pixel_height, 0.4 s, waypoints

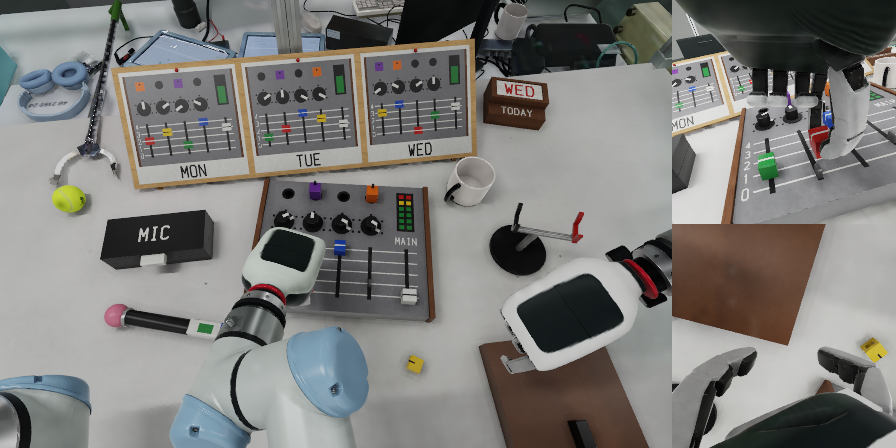R 307 629 89, 0 100 0, -93 0 -37, 51, tips 30 98 209, 31 162 208, 11 102 144, -14 105 142, -31 108 141. L -59 678 221, 2 100 2, 6 -2 100, 25, tips -29 99 211, -31 138 211, -14 98 148, 10 103 143, 26 109 141. Camera 779, 0 89 46, 100 0 0

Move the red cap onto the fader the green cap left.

R524350150500500499502t500500500i500498500 L303284092498500502485t500500500l500500500
